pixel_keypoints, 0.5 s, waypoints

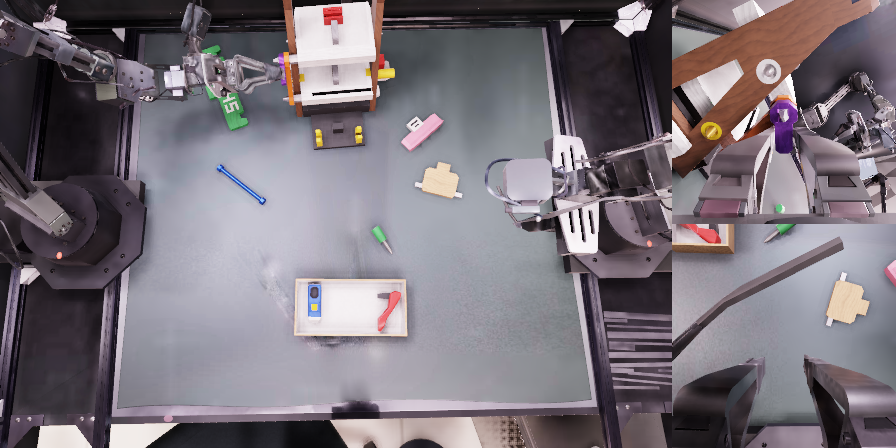R 264 -17 634, -34 20 92, -2 -98 21, 29. L -97 -252 736, 100 -9 2, 4 19 -98, 14. Camera 802, 0 -21 -98

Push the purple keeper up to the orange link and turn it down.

R753448500683509499679456501 L372285510443278521443275498
